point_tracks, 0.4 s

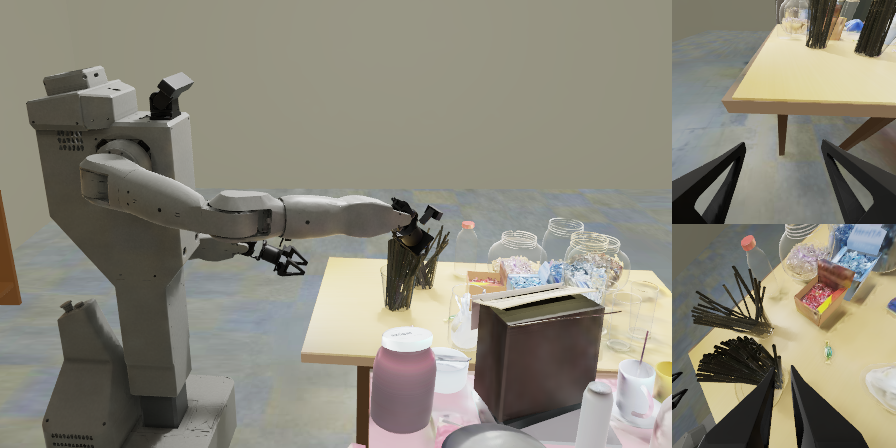R 243 76 1773, 41 46 79, 63 49 -61, 19. L -114 150 2174, 92 39 5, -8 32 -94, 89. Base. Camera 881, 0 -94 -34
0: (408.8, 231.7, 1.679)
1: (417.4, 247.4, 1.785)
2: (427.1, 254.5, 1.762)
10: (270.7, 254.0, 2.168)
11: (300.8, 273.6, 2.122)
12: (304.9, 261.4, 2.225)
base: (0.000, 0.000, 0.000)

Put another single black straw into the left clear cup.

0: (409.3, 233.6, 1.693)
1: (417.4, 249.0, 1.800)
2: (427.2, 256.1, 1.777)
10: (270.7, 254.0, 2.167)
11: (300.8, 273.6, 2.122)
12: (305.0, 261.3, 2.225)
